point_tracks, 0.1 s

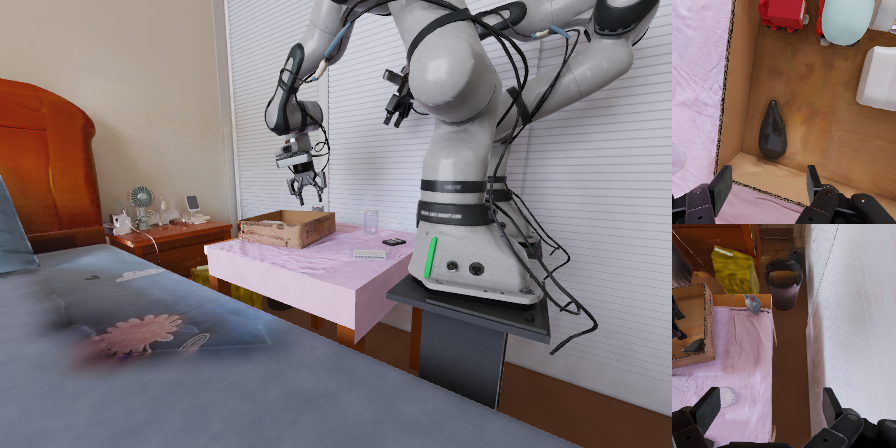R 210 -375 1065, -38 81 45, 59 -17 79, 89. L -89 -79 1006, 21 97 14, -95 16 27, 68. Camera 234, 0 -98 -19
0: (406.1, 94.6, 1.010)
1: (384.2, 124.7, 1.022)
2: (396.6, 127.9, 1.108)
10: (304.0, 169.2, 0.989)
11: (300.2, 204.4, 1.018)
12: (322.8, 199.9, 0.994)

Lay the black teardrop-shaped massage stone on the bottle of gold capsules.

10: (304.5, 169.6, 0.990)
11: (300.7, 204.7, 1.019)
12: (323.3, 200.2, 0.995)
